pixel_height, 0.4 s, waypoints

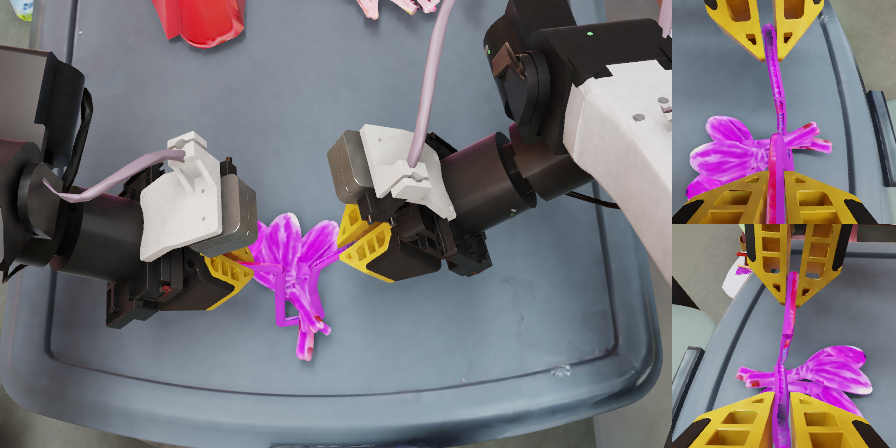R 38 608 242, -79 58 -20, -21 6 98, 6. L -49 620 229, 81 59 3, 9 -8 -99, 6. Camera 718, 4 92 39, 100 -4 0

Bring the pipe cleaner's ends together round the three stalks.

R344249100493499494497 L251260095494500503497
